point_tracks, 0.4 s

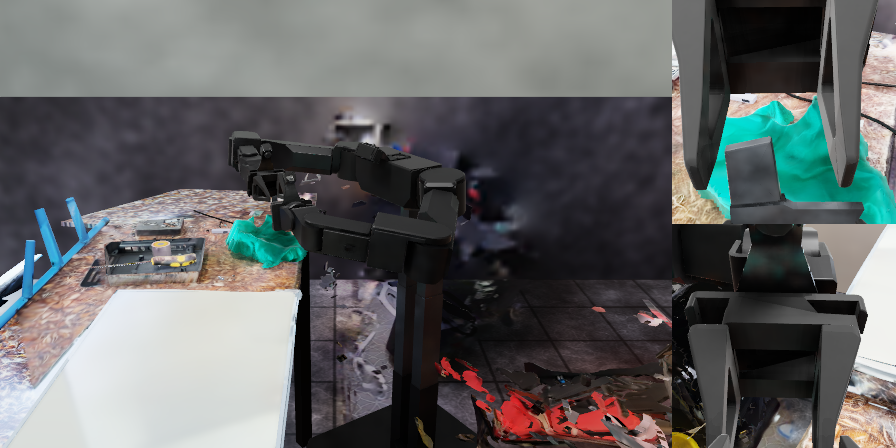R -151 -70 1627, 40 47 -79, -91 14 -38, 39. L -137 -33 1624, -38 -14 91, 92 -14 36, 40. Base. Camera 709, 0 -94 -34
0: (261.9, 177.1, 1.721)
1: (287.5, 195.2, 1.638)
2: (265.5, 198.0, 1.616)
10: (297.1, 216.9, 1.515)
11: (293.0, 209.2, 1.635)
12: (270.4, 212.4, 1.613)
base: (0.000, 0.000, 0.000)

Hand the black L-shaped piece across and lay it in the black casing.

0: (260.9, 177.8, 1.721)
1: (283.2, 196.5, 1.634)
2: (266.8, 198.6, 1.618)
10: (297.1, 217.0, 1.515)
11: (292.4, 209.3, 1.635)
12: (271.0, 212.3, 1.614)
base: (0.000, 0.000, -0.001)
